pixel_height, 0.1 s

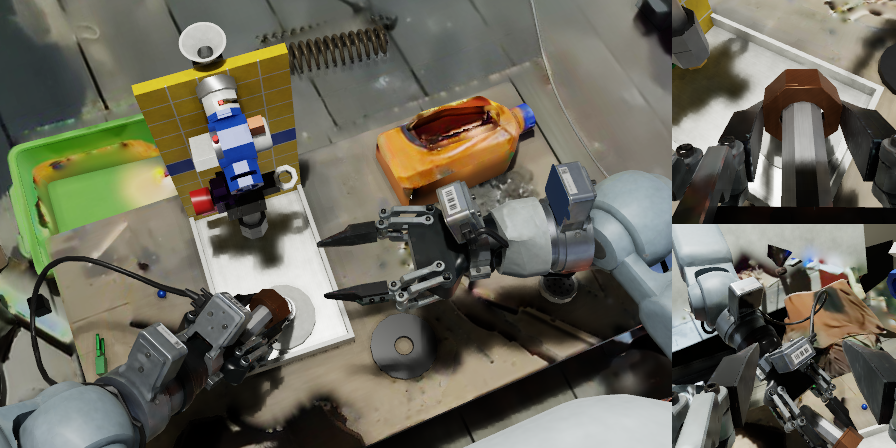R -4 712 248, -99 5 -15, -14 19 97, 56. L -80 893 258, 49 64 59, 76 1 -65, 45. Camera 984, 0 92 38, 100 0 0

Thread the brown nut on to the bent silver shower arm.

R332268272500500500501 L271309090491500509455
